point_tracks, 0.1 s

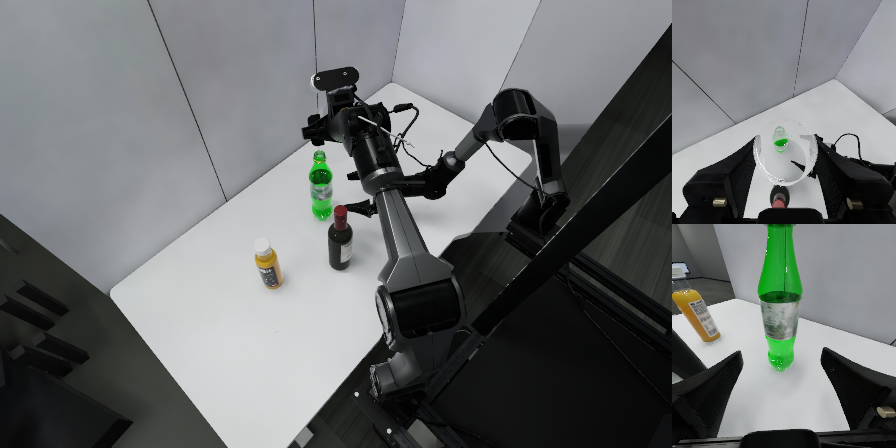R 41 -87 996, -96 7 26, 9 -83 55, 97. L -6 -195 723, -21 -26 94, 96 -23 15, 62. Camera 894, 0 -55 -83
0: (395.6, 187.7, 0.965)
1: (349.5, 209.3, 0.964)
2: (352.6, 175.3, 1.028)
10: (348.0, 125.4, 0.610)
11: (353.1, 120.8, 0.730)
12: (312.9, 128.7, 0.717)

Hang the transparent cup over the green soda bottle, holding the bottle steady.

0: (389.7, 186.9, 0.963)
1: (343.5, 208.5, 0.962)
2: (347.0, 174.5, 1.027)
10: (348.0, 125.4, 0.610)
11: (352.2, 121.1, 0.729)
12: (313.8, 128.5, 0.717)
